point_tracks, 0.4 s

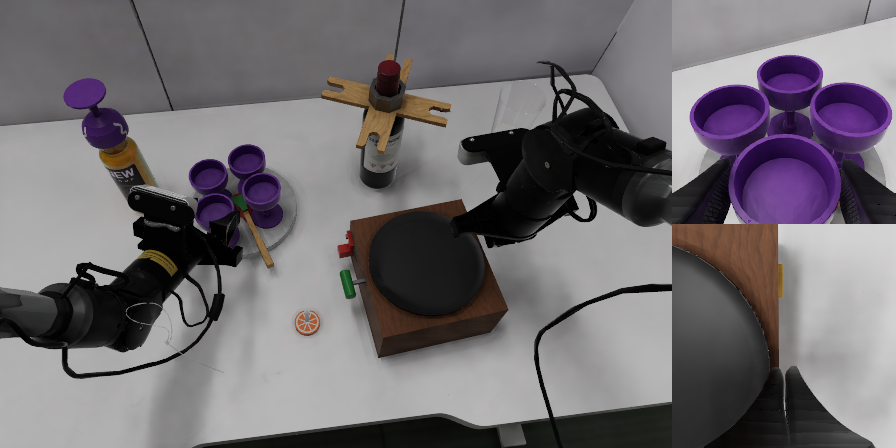R 201 15 648, -4 37 93, 98 -19 12, 0. L -171 -15 708, 28 -50 82, 95 27 -16, 55. Camera 694, 0 -51 -86
0: (531.3, 196.0, 0.536)
1: (486.6, 237.2, 0.647)
2: (501.4, 234.2, 0.649)
10: (165.2, 261.5, 0.609)
11: (237.8, 220.4, 0.702)
12: (188.4, 206.1, 0.714)

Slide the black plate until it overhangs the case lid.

0: (531.7, 198.0, 0.539)
1: (488.4, 240.6, 0.649)
2: (503.1, 237.6, 0.651)
10: (166.6, 259.9, 0.611)
11: (234.9, 216.5, 0.703)
12: (192.5, 205.0, 0.714)
